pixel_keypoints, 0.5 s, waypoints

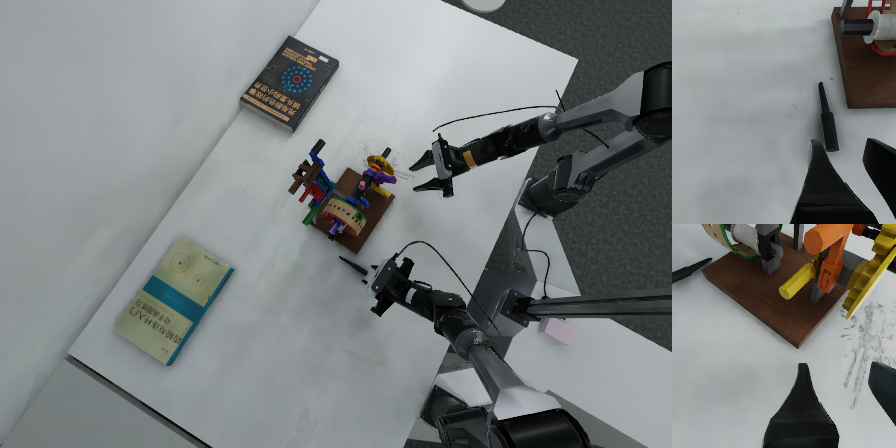R 204 -116 871, -74 26 62, -13 -96 26, 49. L 85 125 813, -57 -19 80, 57 -79 22, 36. Camera 876, 0 -26 -97

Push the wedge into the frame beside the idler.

R623399509580446499574405501 L576606512546566514533594514
